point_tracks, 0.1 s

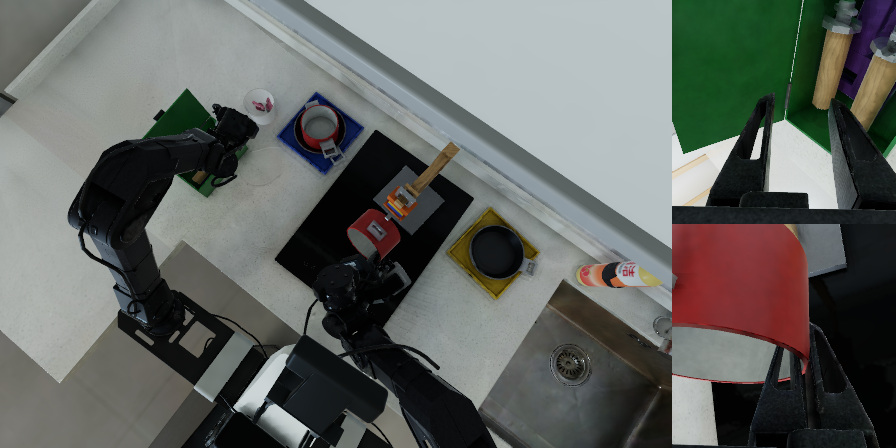R 88 68 751, 45 -55 70, 58 78 25, 5. L -316 -170 822, -56 -29 78, 63 45 63, 30. Camera 900, 0 -17 -99
0: (354.9, 297.9, 0.667)
1: (375.6, 252.6, 0.748)
2: (382.2, 261.6, 0.754)
10: (211.3, 156.5, 0.729)
11: (205.0, 154.8, 0.838)
12: (185.5, 141.9, 0.806)

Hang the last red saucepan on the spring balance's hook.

0: (357.1, 296.1, 0.665)
1: (377.9, 251.9, 0.748)
2: (383.3, 259.3, 0.752)
10: (212.1, 156.5, 0.729)
11: (205.5, 154.8, 0.837)
12: (186.3, 142.0, 0.806)
